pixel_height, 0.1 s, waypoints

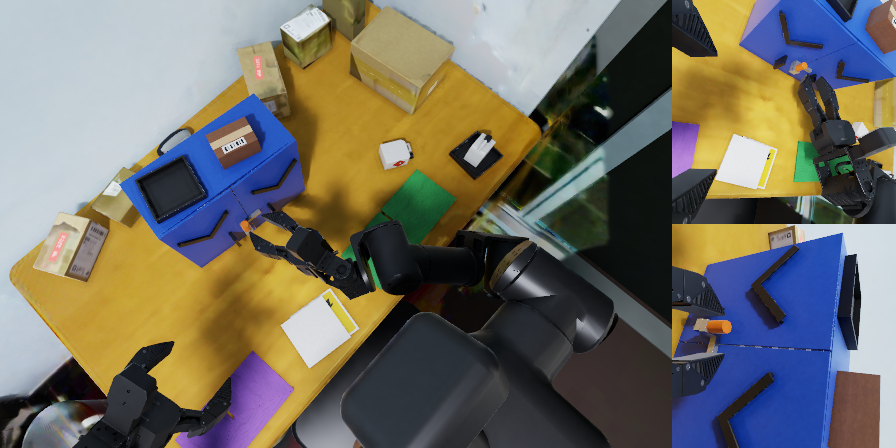R -163 876 272, -77 42 49, 53 -2 85, 41. L -224 746 -3, 27 79 55, 86 5 -51, 108. Camera 1028, 0 95 31, 100 0 0

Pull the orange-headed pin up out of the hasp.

R262233142498501501499 L205360281501500499500
